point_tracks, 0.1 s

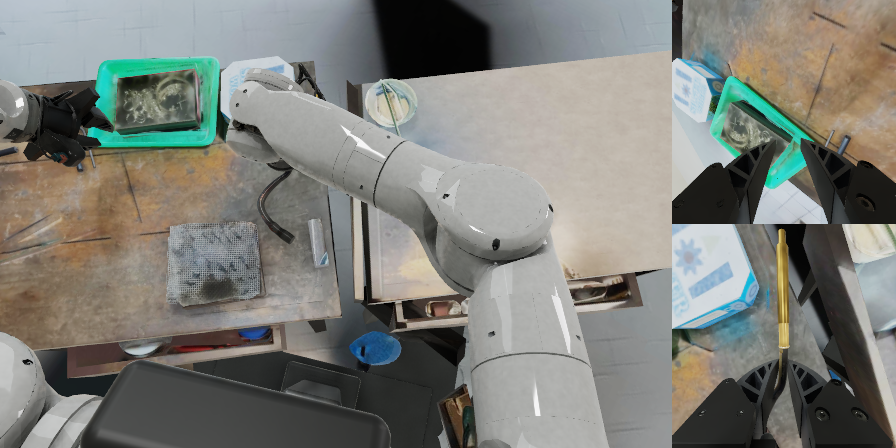R -80 -103 876, 5 11 99, 95 31 -8, 10. L -398 -151 838, 23 -1 97, -76 62 18, 39. Camera 874, 0 -27 -96
0: (279.2, 148.0, 0.757)
1: (282.5, 163.0, 0.877)
2: (298.6, 168.1, 0.875)
10: (44.0, 121.5, 0.721)
11: (89.0, 146.3, 0.844)
12: (112.5, 123.3, 0.833)

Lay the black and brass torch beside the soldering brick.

0: (279.4, 154.4, 0.779)
1: (285.4, 169.1, 0.899)
2: (295.8, 172.4, 0.897)
10: (44.0, 121.5, 0.721)
11: (88.9, 146.4, 0.844)
12: (112.7, 123.1, 0.833)
